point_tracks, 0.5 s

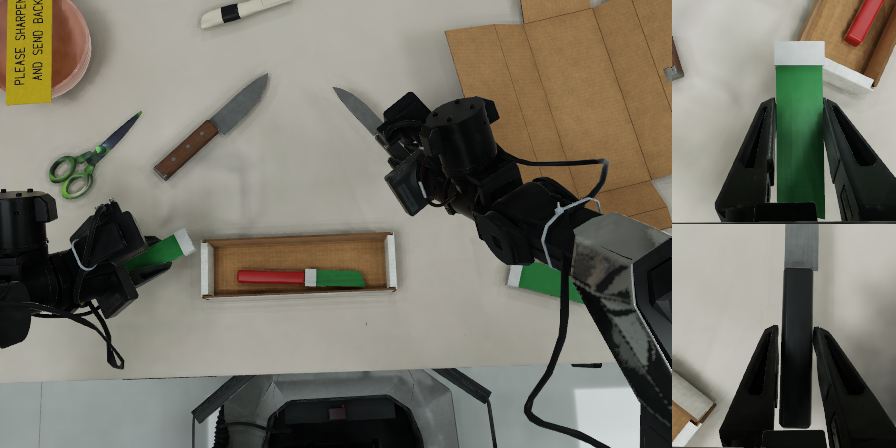R 83 -82 866, -39 -32 87, 77 -63 11, 18. L -214 37 833, 60 -16 78, 46 87 -18, 27. Camera 909, 0 -19 -98
0: (457.1, 183.1, 0.762)
1: (392.7, 166.7, 0.864)
2: (416.0, 147.4, 0.868)
10: (61.5, 278.5, 0.739)
11: (162.3, 273.4, 0.829)
12: (145.7, 238.6, 0.837)

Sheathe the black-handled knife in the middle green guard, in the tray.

0: (529.9, 174.8, 0.737)
1: (443.5, 186.5, 0.830)
2: (448.0, 170.8, 0.834)
10: (169.2, 195.8, 0.727)
11: (261.1, 215.4, 0.810)
12: (260.0, 198.4, 0.814)
